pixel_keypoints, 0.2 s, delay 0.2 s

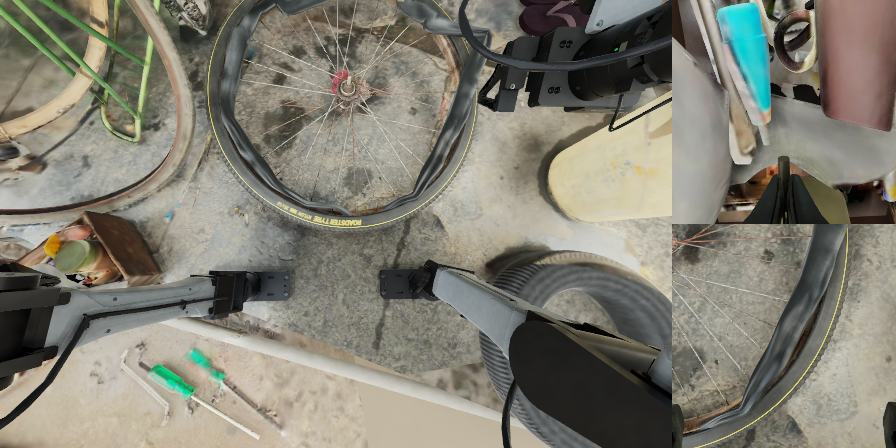R 252 -175 294, -1 -29 96, 100 0 1, 98. L -551 112 416, -2 14 99, -60 -80 10, 5. Camera 561, 1 -17 -98

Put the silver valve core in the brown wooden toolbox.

R806245500 L124603526217583517221596518
